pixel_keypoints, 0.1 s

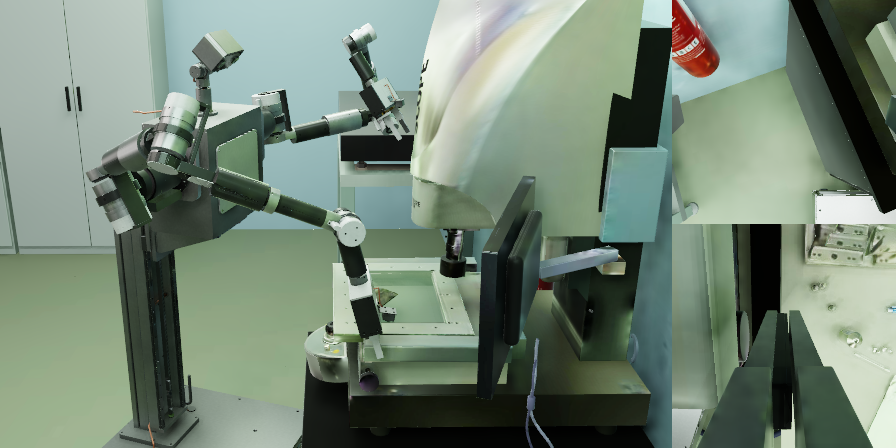R 87 259 1582, 26 91 34, 2 34 -94, 0. L 192 -267 2261, 53 84 9, -35 31 -88, 82. Camera 857, 0 -94 -34

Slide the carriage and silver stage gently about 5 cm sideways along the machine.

R528614506542686506543693506 L544311500
